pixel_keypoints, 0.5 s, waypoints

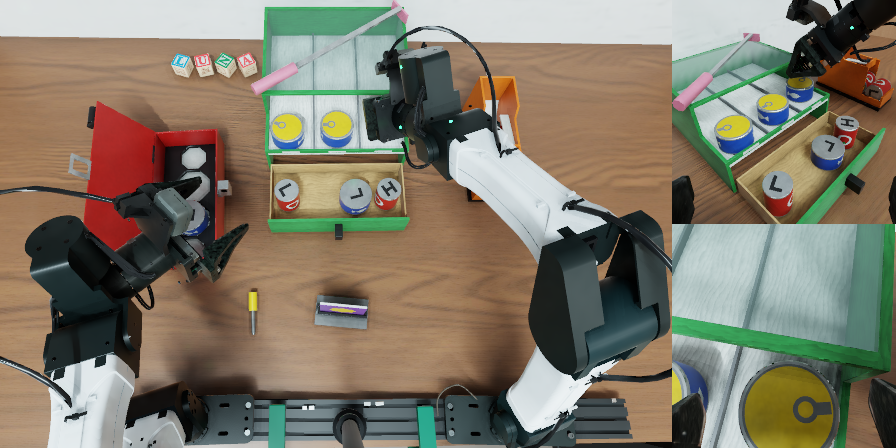R 93 -203 745, -22 -41 88, 96 -27 12, 78. L -159 -23 584, 68 -59 44, 71 67 -21, 94. Camera 785, 3 -32 -95

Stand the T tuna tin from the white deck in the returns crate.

R574360565526355561573337560 L304559500409515501356436499
